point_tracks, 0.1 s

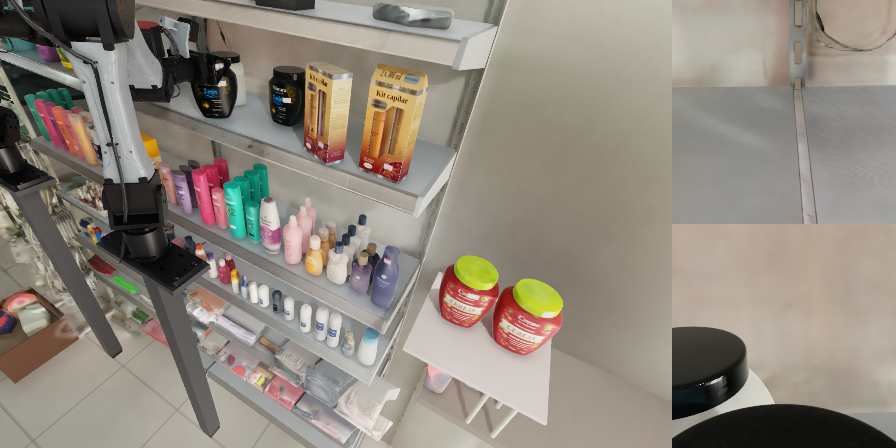R -312 -414 840, 48 -54 69, 88 34 -34, 84. L -682 -488 839, 48 -34 81, 86 36 -36, 98. Camera 600, 8 -79 -60
0: (173.9, 70.7, 0.757)
1: (197.6, 56.7, 0.858)
2: (228.5, 63.9, 0.823)
10: (4.8, 23.4, 0.742)
11: (79.6, 34.1, 0.818)
12: (53.1, 27.2, 0.860)

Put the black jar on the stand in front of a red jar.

0: (169.9, 81.0, 0.739)
1: (197.2, 69.9, 0.843)
2: (223.7, 74.6, 0.810)
10: (4.9, 23.4, 0.742)
11: (79.7, 34.1, 0.818)
12: (53.1, 27.2, 0.860)
